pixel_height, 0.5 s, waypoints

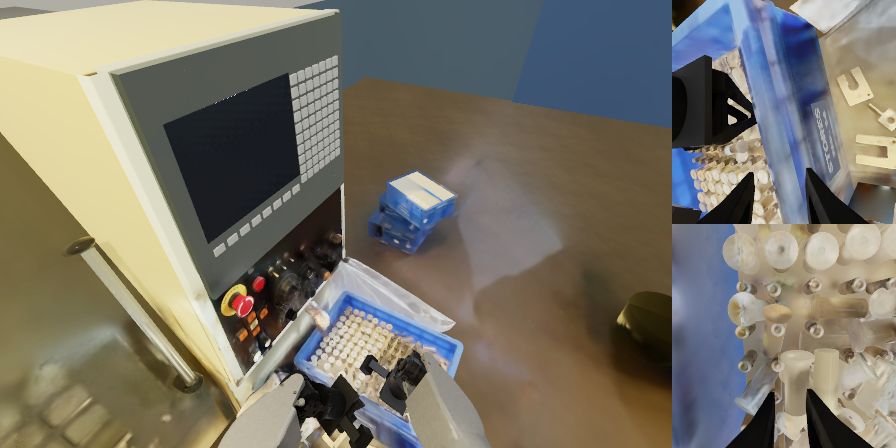R 114 913 368, -23 96 15, 54 0 84, 19. L 26 824 305, 54 82 18, -62 53 -58, 31. Base. Camera 1049, -2 65 76, 100 3 0

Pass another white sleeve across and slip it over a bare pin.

R388398126500500500499 L357410224501500500501 B500500500
